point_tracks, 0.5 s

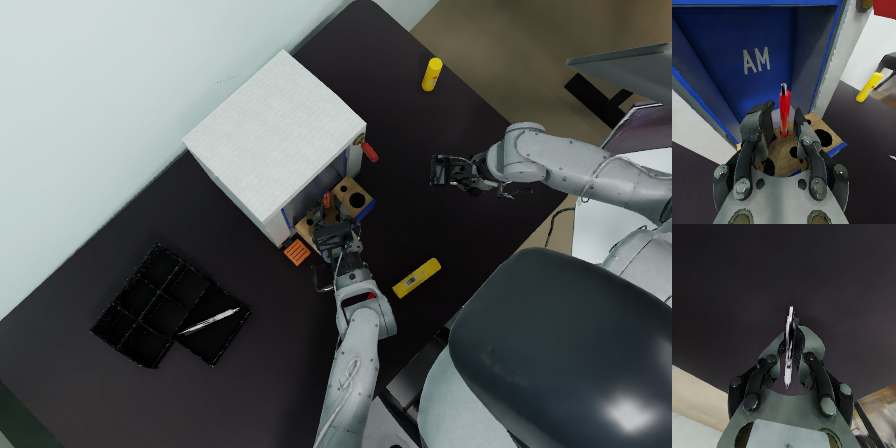R 286 -96 1365, -31 17 94, 5 -98 19, 10. L -16 -41 1190, -30 -92 25, 95 -30 4, 23. Camera 1334, 0 -19 -98
0: (490.0, 168.7, 1.252)
1: (461.1, 188.4, 1.362)
2: (461.3, 175.6, 1.368)
10: (346.7, 259.9, 1.159)
11: (338.5, 200.3, 1.191)
12: (317.8, 206.8, 1.189)

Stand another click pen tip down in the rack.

0: (486.3, 167.8, 1.228)
1: (456.3, 185.9, 1.338)
2: (456.5, 176.1, 1.342)
10: (350.9, 271.7, 1.148)
11: (342.8, 211.1, 1.179)
12: (321.3, 217.9, 1.177)
